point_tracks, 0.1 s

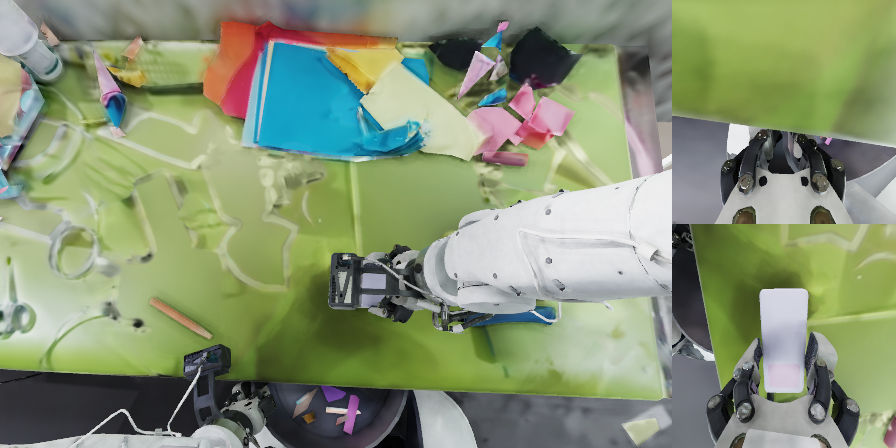R 60 98 696, -46 23 86, 5 -96 29, 61. L -128 284 776, 17 -13 98, 91 -36 -21, 8. Camera 752, -4 -29 -96
0: (424.5, 277.6, 0.593)
1: (374.7, 314.9, 0.684)
2: (376.1, 262.1, 0.707)
10: (233.4, 430.8, 0.659)
11: (268.0, 388.1, 0.773)
12: (253.8, 392.7, 0.779)

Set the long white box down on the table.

0: (426.2, 269.3, 0.595)
1: (376.4, 294.1, 0.692)
2: (377.0, 267.9, 0.704)
10: (233.4, 430.7, 0.659)
11: (266.0, 388.7, 0.774)
12: (255.7, 392.0, 0.778)
